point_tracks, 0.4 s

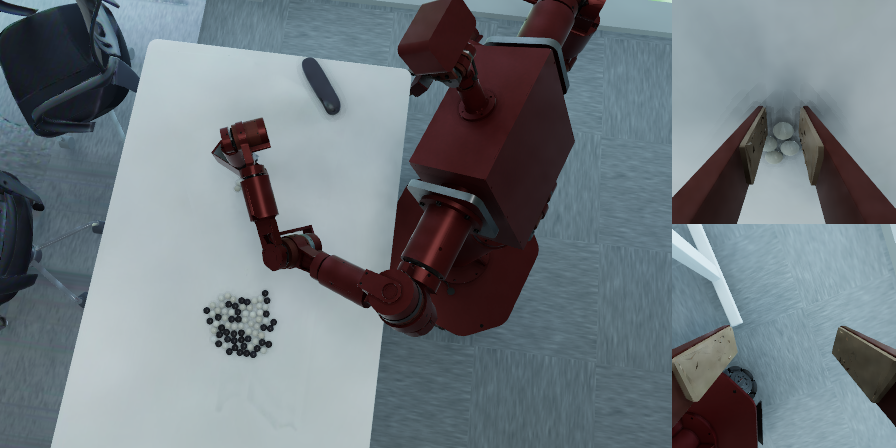R 274 -495 1786, -29 8 95, 50 -84 22, 74. L -248 -131 1417, -1 21 98, 83 54 -11, 23. Base. Camera 1371, 0 -22 -98
0: (429.4, 71.8, 1.672)
1: (407.3, 94.6, 1.776)
2: (419.5, 73.8, 1.796)
10: (240.1, 163.3, 1.300)
11: (254.0, 181.4, 1.415)
12: (241.4, 173.3, 1.420)
base: (0.000, 0.000, 0.000)

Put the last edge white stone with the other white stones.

0: (429.4, 71.9, 1.672)
1: (407.3, 94.6, 1.776)
2: (419.5, 73.8, 1.796)
10: (240.4, 163.1, 1.297)
11: (255.2, 182.1, 1.411)
12: (240.9, 172.6, 1.417)
base: (0.000, 0.000, 0.001)
